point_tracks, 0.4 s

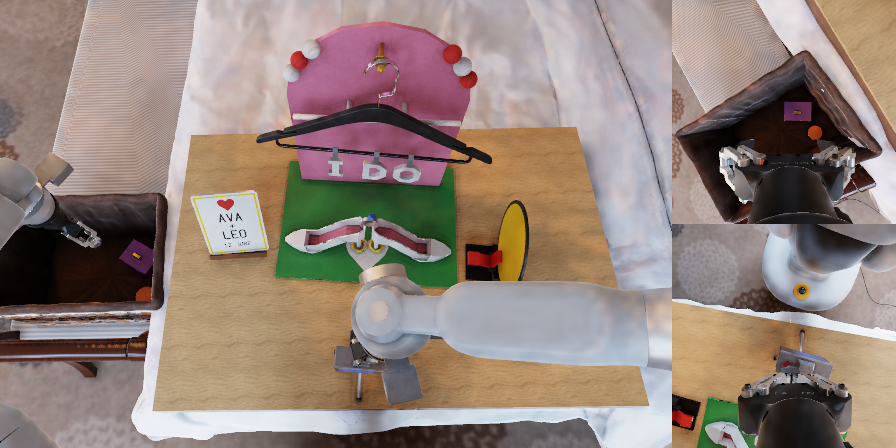R 72 231 820, 2 41 91, -98 17 -6, 0. L -550 19 1018, -10 25 96, 86 51 -4, 101. Camera 1077, -2 -41 -91
0: (382.3, 344.6, 0.711)
1: (383.3, 356.1, 0.821)
2: (372.1, 358.3, 0.819)
10: (54.3, 217.9, 0.903)
11: (104.0, 247.0, 1.016)
12: (57.1, 218.5, 1.021)

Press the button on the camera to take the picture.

0: (382.0, 344.6, 0.715)
1: (383.0, 355.9, 0.825)
2: (371.8, 358.1, 0.824)
10: (54.3, 217.9, 0.903)
11: (104.1, 247.0, 1.016)
12: (57.0, 218.4, 1.021)
